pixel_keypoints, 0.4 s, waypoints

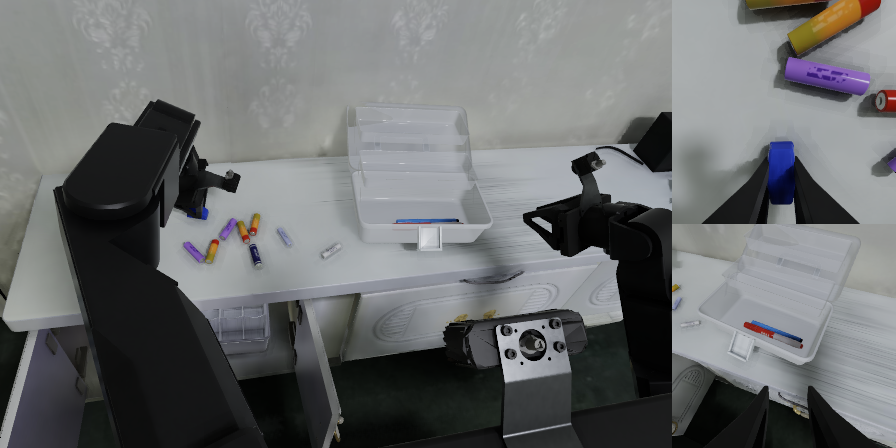R 319 -13 752, -49 -17 85, 85 -32 43, 29. L -264 -26 901, 7 58 81, -12 81 -57, 16. Base. Camera 1022, 12 -67 -73

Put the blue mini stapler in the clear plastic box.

R773508500688496499710479501 L339390458359466467361454458 B500500500
